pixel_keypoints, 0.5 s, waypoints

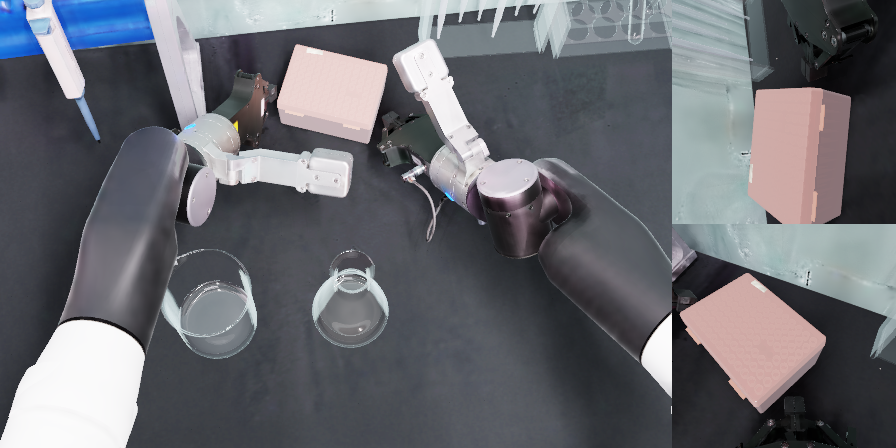R 67 -121 1088, -42 -43 80, 85 -49 19, 0. L -82 -156 1084, 34 -47 81, -5 85 52, 0. Camera 1005, 0 -36 -93

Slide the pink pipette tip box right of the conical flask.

R605397500547349500561337500 L392363500436316500436293500
